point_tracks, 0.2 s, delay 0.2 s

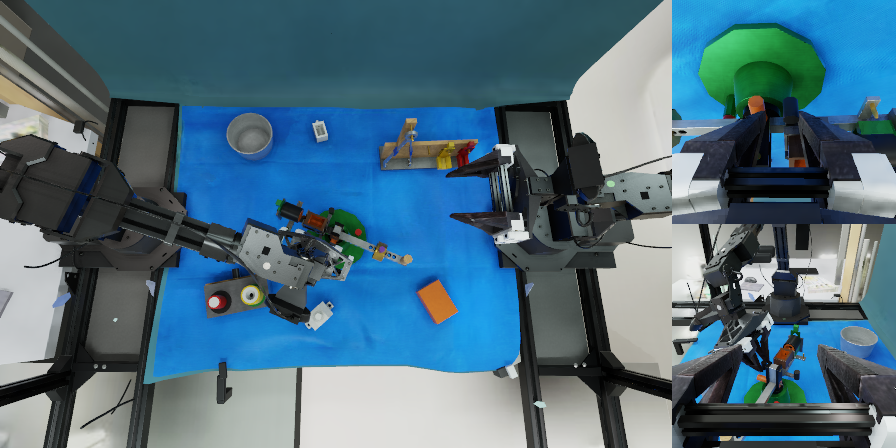R 192 -46 507, -100 1 0, -1 -97 23, 63. L -36 48 688, 9 -9 99, -92 -39 5, 27. Camera 772, 2 -23 -97
0: (532.4, 194.2, 0.508)
1: (459.5, 220.5, 0.498)
2: (454.3, 170.8, 0.517)
10: (309.4, 257.5, 0.569)
11: (309.1, 242.2, 0.689)
12: (329.3, 250.9, 0.687)

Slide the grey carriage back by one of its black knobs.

0: (532.3, 194.3, 0.508)
1: (459.5, 220.5, 0.498)
2: (454.2, 170.8, 0.517)
10: (313.0, 259.8, 0.571)
11: (311.9, 244.2, 0.691)
12: (332.4, 253.1, 0.689)
